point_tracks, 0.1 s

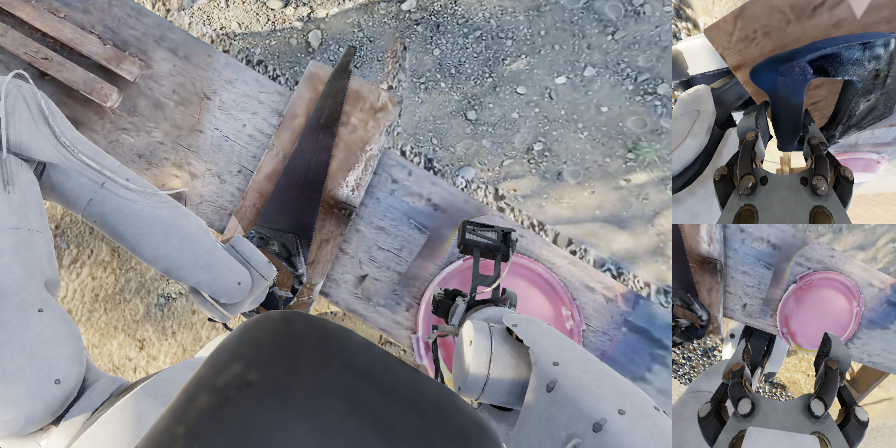R 188 107 783, 6 -15 99, 98 18 -3, 90. L -136 119 966, 0 19 98, 68 -72 14, 40. Camera 1026, 0 -19 -98
0: (484.9, 327.0, 0.664)
1: (429.4, 291.7, 0.785)
2: (506.1, 305.8, 0.781)
10: (248.3, 286.2, 0.849)
11: (270.7, 279.2, 0.971)
12: (246.7, 304.4, 0.962)

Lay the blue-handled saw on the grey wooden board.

0: (484.8, 326.9, 0.664)
1: (429.4, 291.6, 0.785)
2: (505.9, 305.8, 0.781)
10: (248.4, 286.3, 0.851)
11: (273.4, 276.5, 0.974)
12: (244.1, 307.4, 0.963)
